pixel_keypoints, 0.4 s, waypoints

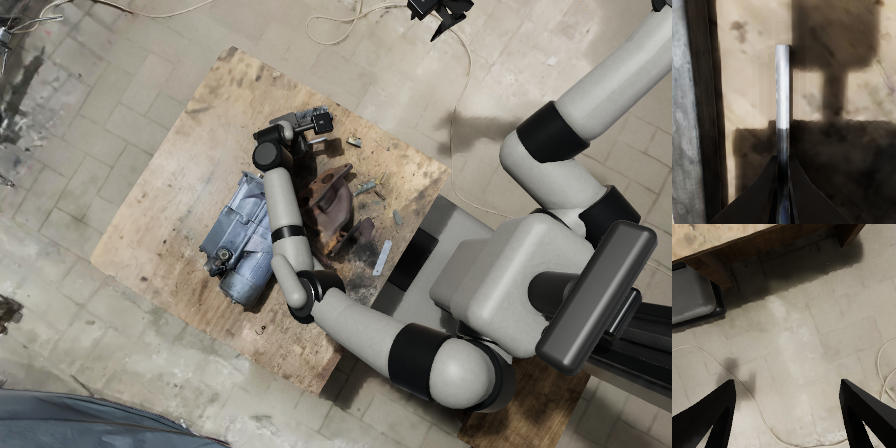R 191 -425 873, -32 34 88, -65 -76 6, 61. L -90 -200 1019, 24 0 97, 28 96 -7, 6. Camera 1021, 0 -7 -100

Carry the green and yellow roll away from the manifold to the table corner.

R621138500602228500575184500 L447366500468397499462366501
